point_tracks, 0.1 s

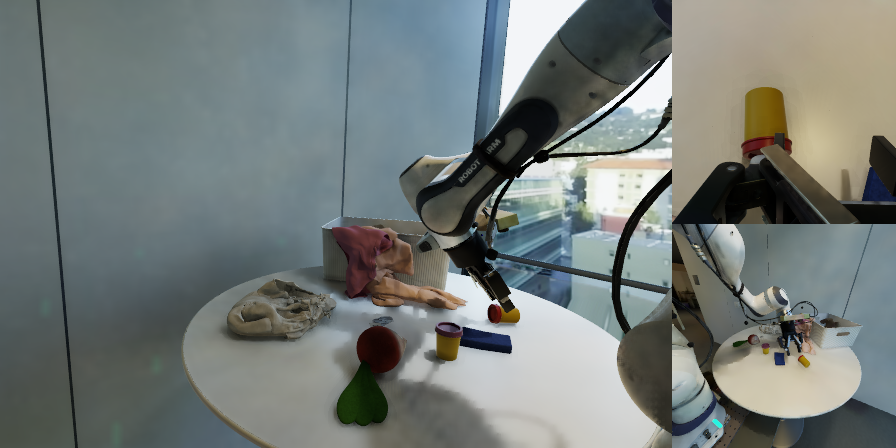R 349 163 755, 58 81 12, 0 15 -99, 62. Camera 331, 4 -99 -15
0: (471.1, 256.0, 0.740)
1: (492.7, 294.5, 0.796)
2: (510.7, 308.6, 0.714)

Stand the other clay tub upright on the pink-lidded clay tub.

0: (464.7, 246.5, 0.768)
1: (487.9, 282.1, 0.825)
2: (505.3, 294.7, 0.744)
